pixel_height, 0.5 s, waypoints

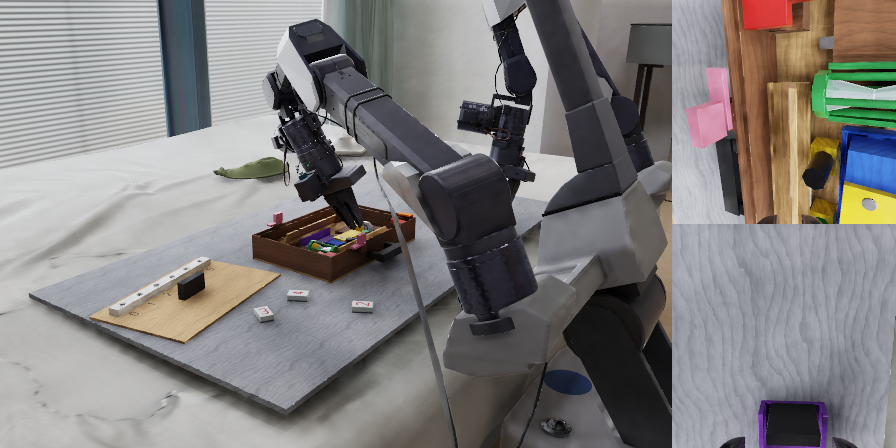R 305 376 1202, -18 96 -19, 77 2 -64, 41. L 29 353 1058, 47 88 -3, -73 41 55, 12. Camera 436, 0 32 95, 100 0 0

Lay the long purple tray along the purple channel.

R494218043499501499459 L352222082500500500499
